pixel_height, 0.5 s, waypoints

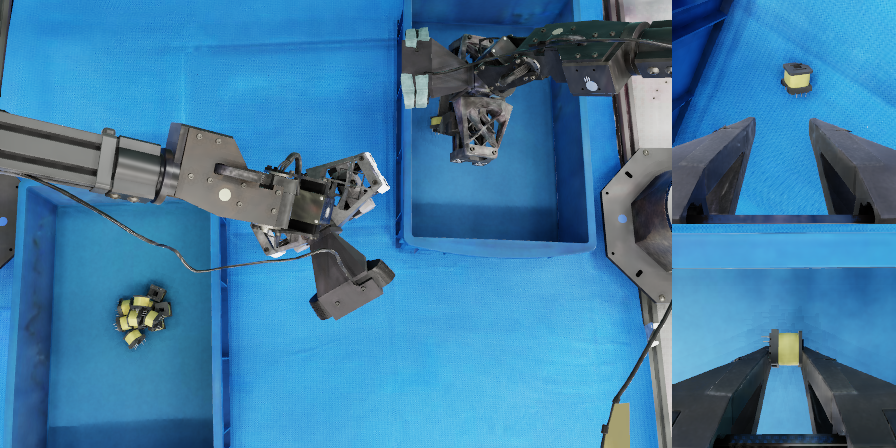R 171 760 300, -29 96 1, 2 0 100, 15. L 33 725 174, 32 93 19, -81 38 -44, 29. Camera 802, 4 98 21, 100 -4 0

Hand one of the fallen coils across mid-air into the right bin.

R440126029501498499485 L345206057498499501501
